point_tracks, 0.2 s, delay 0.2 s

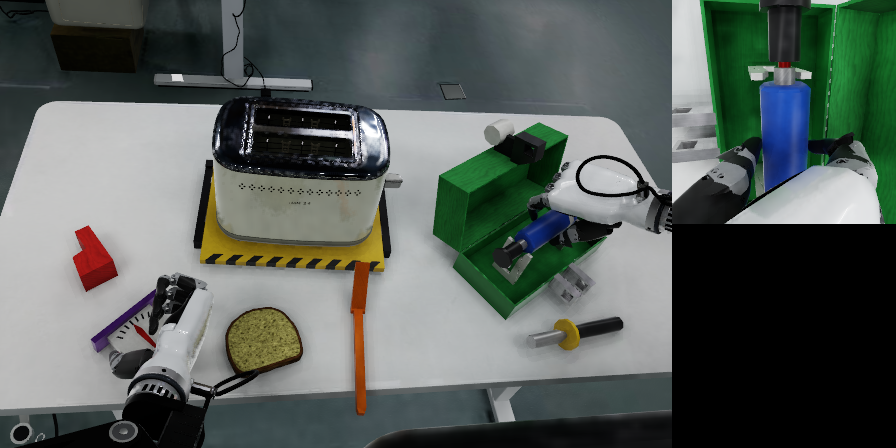R 312 7 833, -28 49 83, -57 -78 27, 34, tips 23 127 185, 26 179 204, 3 129 154, -17 138 147, -37 148 142. L -238 112 675, -74 -13 66, 60 -56 57, 81, tips -39 81 194, -42 193 201, -4 124 152, 14 136 145, 32 148 139. Camera 690, 12 -63 -77
0: (599.0, 184.9, 0.734)
1: (557.3, 243.1, 0.826)
2: (533.1, 214.8, 0.840)
3: (0.023, 0.127, 0.185)
4: (0.026, 0.179, 0.204)
5: (0.003, 0.129, 0.154)
6: (-0.017, 0.138, 0.147)
7: (-0.037, 0.148, 0.142)
10: (196.3, 344.0, 0.597)
11: (171.4, 290.6, 0.704)
12: (103.8, 345.4, 0.647)
13: (-0.039, 0.081, 0.194)
14: (-0.042, 0.193, 0.201)
15: (-0.004, 0.124, 0.152)
16: (0.014, 0.136, 0.145)
17: (0.032, 0.148, 0.139)

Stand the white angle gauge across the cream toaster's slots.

0: (596.6, 190.5, 0.740)
1: (548.1, 238.9, 0.837)
2: (539.2, 228.5, 0.842)
10: (196.3, 344.2, 0.597)
11: (172.6, 289.6, 0.705)
12: (102.4, 346.6, 0.646)
14: (-0.041, 0.193, 0.201)
